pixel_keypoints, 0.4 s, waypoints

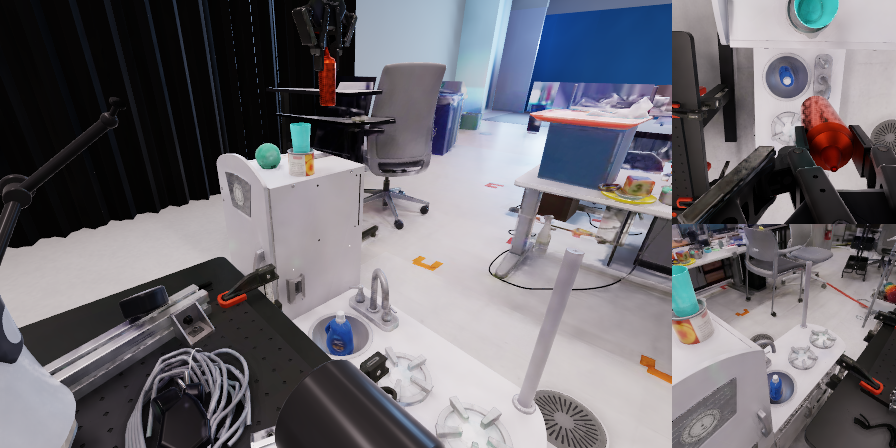R -18 -312 653, -1 90 43, 74 -28 61, 34. Camera 619, 0 -90 -43

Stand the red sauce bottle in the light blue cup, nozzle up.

R458168611457266620465266587
